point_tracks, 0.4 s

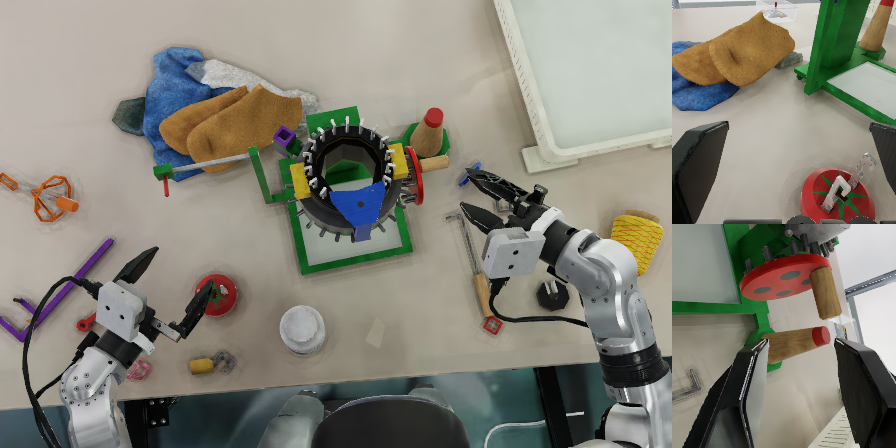R 162 -34 810, -70 -49 52, 10 -79 -61, 37. L -196 58 856, 52 -75 41, 86 47 -22, 82. Camera 927, 0 -26 -96
0: (562.5, 246.4, 0.748)
1: (468.5, 214.0, 0.827)
2: (479.1, 175.0, 0.793)
10: (116.5, 350.7, 0.807)
11: (212.2, 290.9, 0.845)
12: (146.5, 251.5, 0.868)

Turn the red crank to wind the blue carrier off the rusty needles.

0: (557.4, 220.5, 0.732)
1: (465.7, 192.7, 0.818)
2: (466.5, 156.7, 0.779)
